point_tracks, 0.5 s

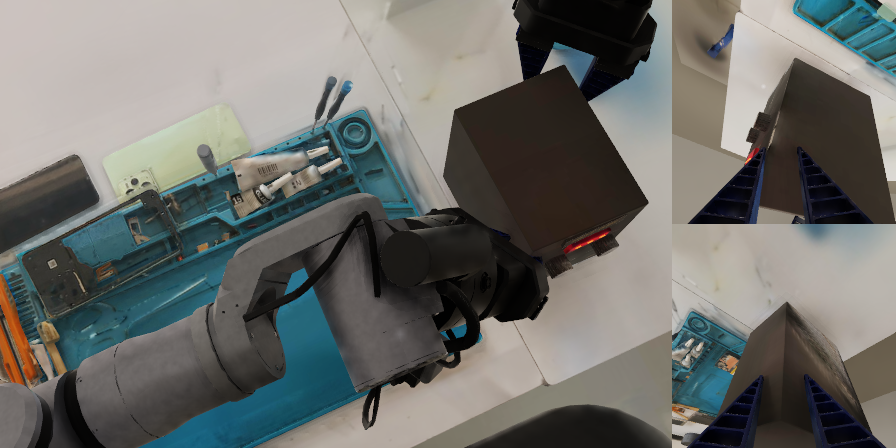R 210 -127 866, -9 48 87, 93 35 -9, 42. L 169 26 831, 51 -2 86, -73 -54 42, 33. Camera 993, 0 -24 -97
0: (596.4, 6.9, 0.761)
1: (522.7, 82.0, 0.869)
2: (584.2, 103.7, 0.863)
10: (468.6, 258.8, 0.728)
11: (495.4, 236.3, 0.843)
12: (541.8, 267.8, 0.820)

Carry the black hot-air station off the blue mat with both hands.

0: (588.8, 19.7, 0.771)
1: (518.6, 96.7, 0.876)
2: (575.4, 116.0, 0.871)
10: (470.0, 247.3, 0.735)
11: (498.7, 222.2, 0.847)
12: (541.6, 250.7, 0.827)
